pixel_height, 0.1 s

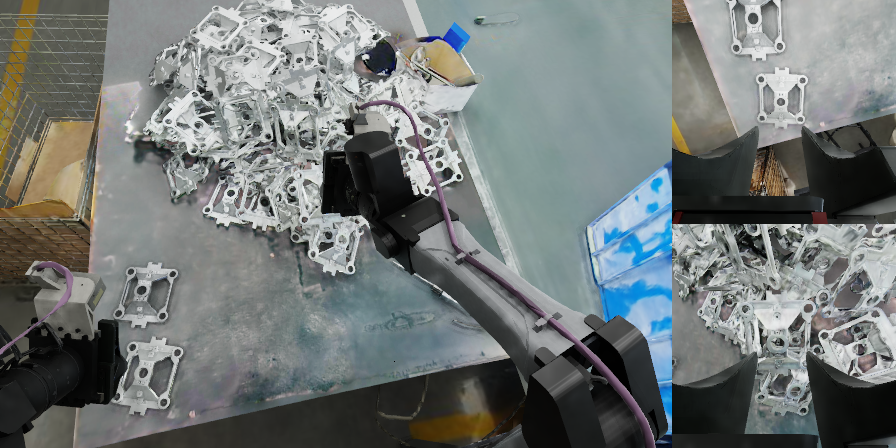R 3 609 369, -35 57 75, 93 27 23, 52. L -320 594 79, 2 84 54, 100 3 -9, 46. Camera 763, 0 90 44, 100 0 0

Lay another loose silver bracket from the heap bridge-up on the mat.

R337188157500499501501 L095361203505489496501
